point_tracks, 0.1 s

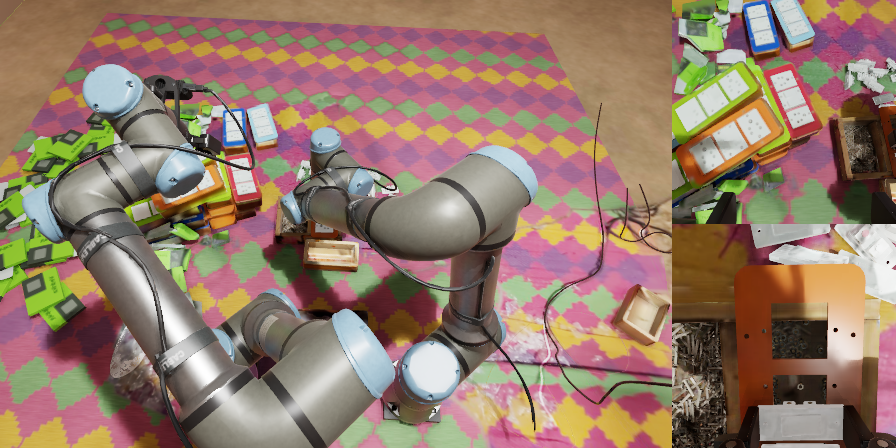R -35 -33 1209, -2 54 84, 100 1 1, 57. L -309 -154 848, 2 8 100, 100 6 -2, 88. Camera 1062, 2 -55 -84
0: (324.4, 189.4, 1.109)
1: (312.4, 213.2, 1.209)
2: (337.1, 213.4, 1.210)
10: (169.0, 136.1, 0.728)
11: (218.1, 154.4, 0.847)
12: (169.0, 151.7, 0.849)

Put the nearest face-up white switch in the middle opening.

0: (324.4, 190.6, 1.110)
1: (318.9, 214.4, 1.211)
2: (330.6, 214.5, 1.211)
